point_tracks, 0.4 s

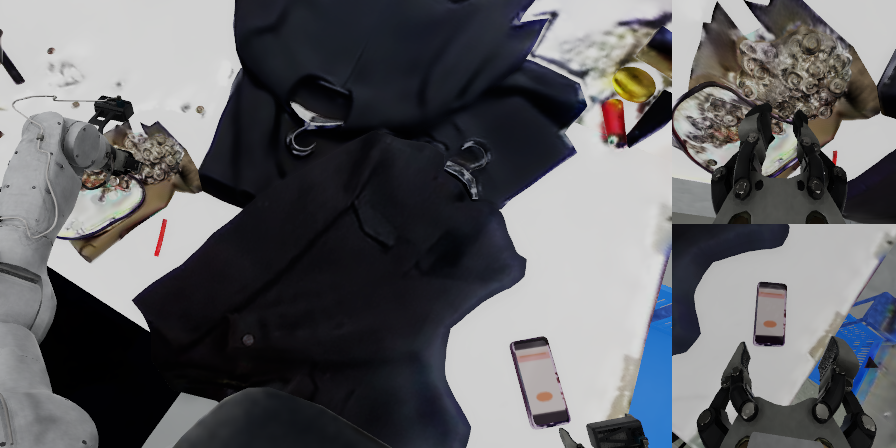R 430 337 833, -4 -49 87, 97 -22 -8, 99. L -453 -128 1093, 7 6 100, 97 22 -8, 27. Camera 1012, 0 -36 -93
0: (632.6, 493.8, 0.728)
1: (556.7, 431.6, 0.837)
2: (628.6, 418.3, 0.828)
10: (100.8, 155.2, 0.974)
11: (140.3, 168.2, 1.091)
12: (120.2, 163.7, 1.095)

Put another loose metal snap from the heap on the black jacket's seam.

0: (632.5, 493.9, 0.728)
1: (556.4, 431.7, 0.837)
2: (628.7, 418.3, 0.828)
10: (105.0, 159.1, 0.987)
11: (137.8, 170.2, 1.106)
12: (129.3, 168.4, 1.107)
